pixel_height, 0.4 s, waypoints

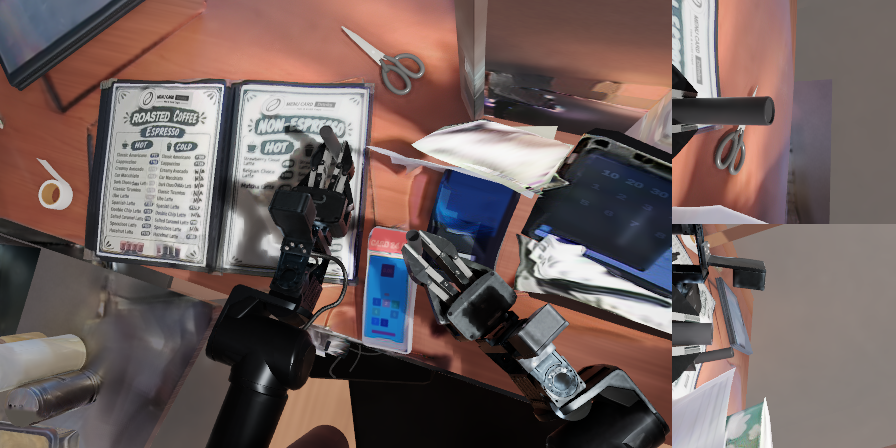R -64 704 30, -68 -5 73, 68 30 66, 17. L -189 802 175, 18 33 93, 98 0 -19, 18. Camera 871, -23 97 9, 97 23 0

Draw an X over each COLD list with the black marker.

R419249166500500500484 L323178064498499500482
